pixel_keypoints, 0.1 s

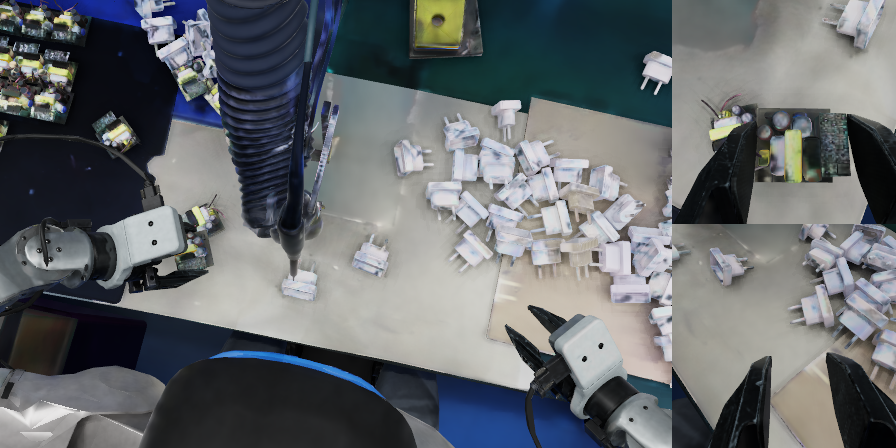R 206 108 615, -48 -52 71, 81 -57 12, 28. L -168 32 658, 64 0 77, 26 94 -21, 47. Camera 718, 0 -21 -98

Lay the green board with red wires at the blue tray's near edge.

R776769500670664500701630499 L254505512357523516342460511
